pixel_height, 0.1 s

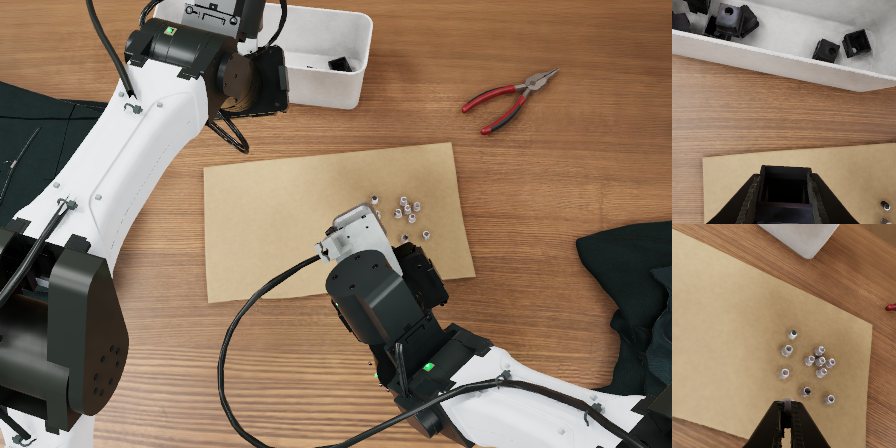R 30 800 337, -11 57 81, 88 -33 35, 7. L -107 748 509, 8 87 48, 99 -11 4, 24. Camera 910, -2 91 42, 100 2 0

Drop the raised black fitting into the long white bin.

R385232120478503512493 L236072159518512508476
